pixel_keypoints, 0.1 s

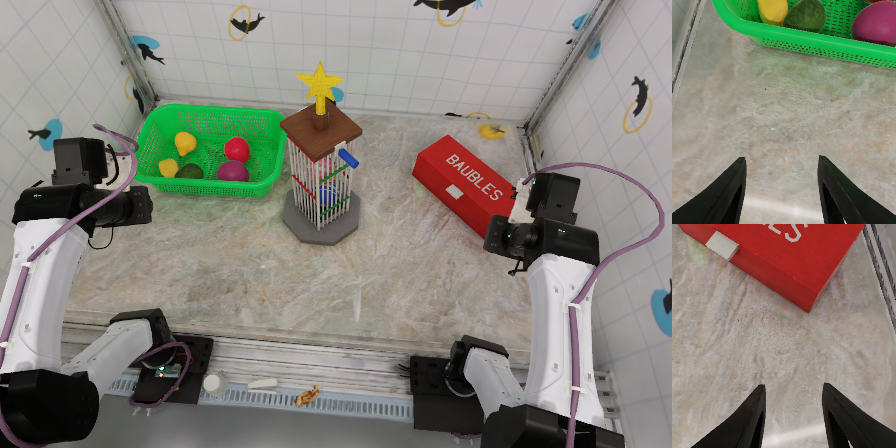R 322 27 738, 13 1 99, 96 26 -13, 32. L -386 -34 747, -9 -4 99, 99 -10 9, 40. Camera 829, 2 -52 -85

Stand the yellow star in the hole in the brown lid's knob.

R689523494654513494679521496 L273474500318472499290477500
